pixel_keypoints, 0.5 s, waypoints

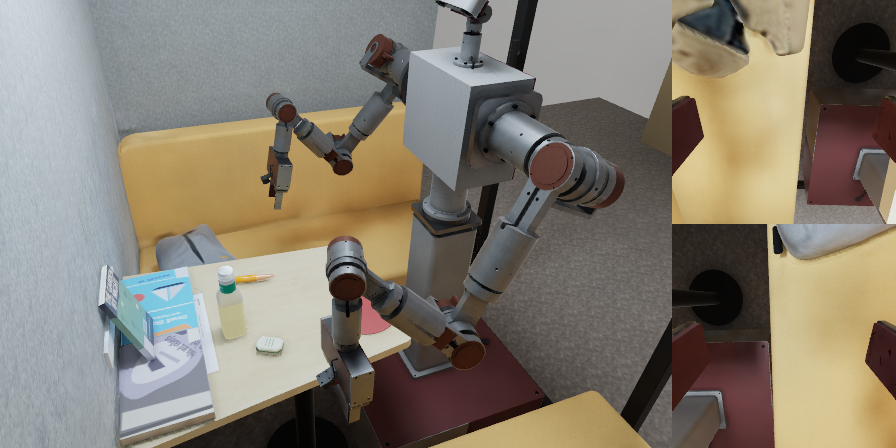R -202 -81 1636, -17 86 48, -31 -51 80, 78. L 17 345 985, -1 83 56, -37 -52 77, 84. Camera 958, 0 -83 -56

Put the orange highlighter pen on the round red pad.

R425437424428500432425479429 L510697500499729500519790500
